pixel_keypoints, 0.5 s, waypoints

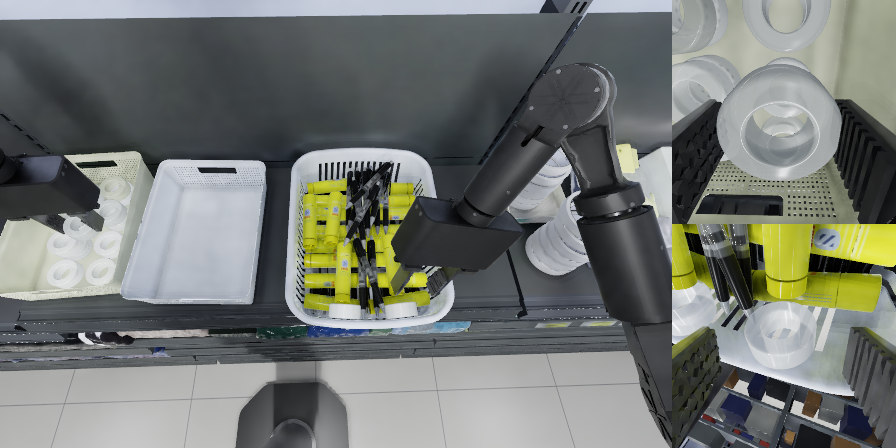R 118 89 462, -31 71 63, 93 10 35, 57. L -413 -1 506, -3 44 90, 99 -8 7, 48. Camera 554, 2 -45 -89

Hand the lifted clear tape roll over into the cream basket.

R609536562546613553589614551 L201460577279512560242517562
